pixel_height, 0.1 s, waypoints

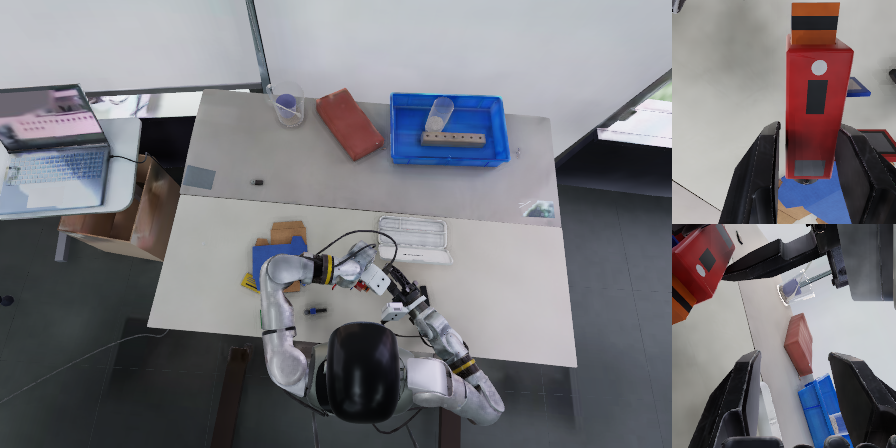R 143 949 194, -58 12 81, 30 -89 35, 37. L 52 974 190, -7 100 -4, -60 -7 -80, 26. Camera 1084, 1 95 32, 100 -1 0

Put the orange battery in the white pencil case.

R380280121519487489499 L347270122498474504474
